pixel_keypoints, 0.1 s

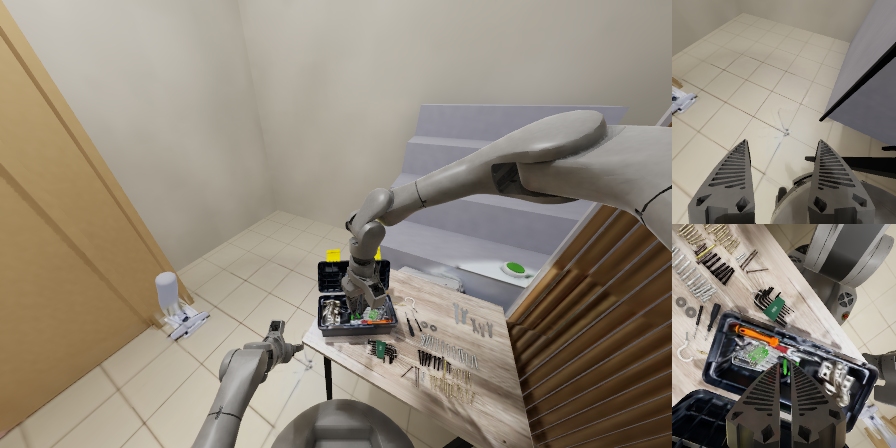R 72 293 648, 0 84 55, -91 23 -34, 17. L -200 498 788, 1 46 89, 100 -1 -1, 119. Base. Camera 653, 0 -84 -54

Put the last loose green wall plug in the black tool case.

R525595497528627500516634495 L443687500469682500434682500 B500500500
